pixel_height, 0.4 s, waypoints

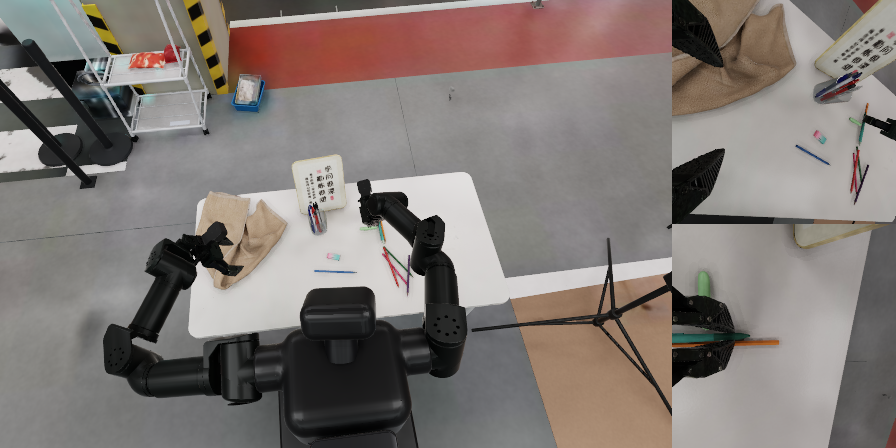R 137 1414 790, 21 91 37, 96 -27 11, 10. L -364 1269 566, 50 82 28, 47 0 -88, 95. Camera 1437, -2 88 48, 100 2 0

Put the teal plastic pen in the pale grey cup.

R370210116529488516490 L241256169
